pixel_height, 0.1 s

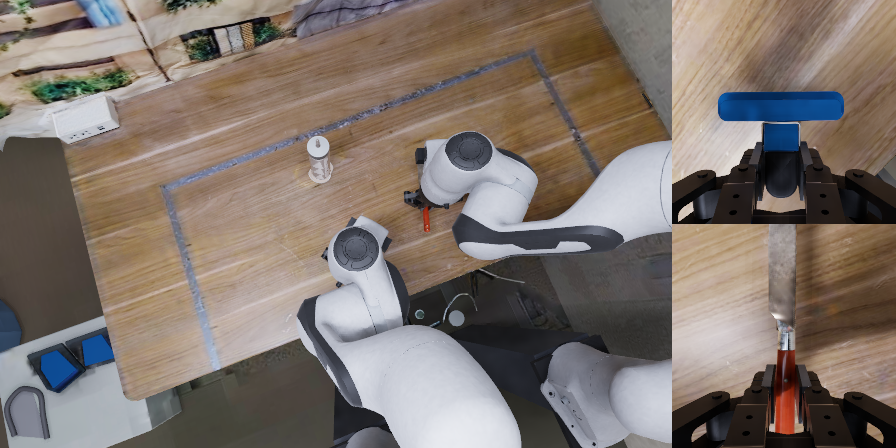R 209 957 250, 0 100 -1, 100 0 3, 13. L 28 956 96, 0 100 0, 86 0 -51, 20. Camera 1027, 0 98 21, 100 0 0

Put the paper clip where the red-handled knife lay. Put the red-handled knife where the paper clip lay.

R431205071500493500487 L353267071500500500480
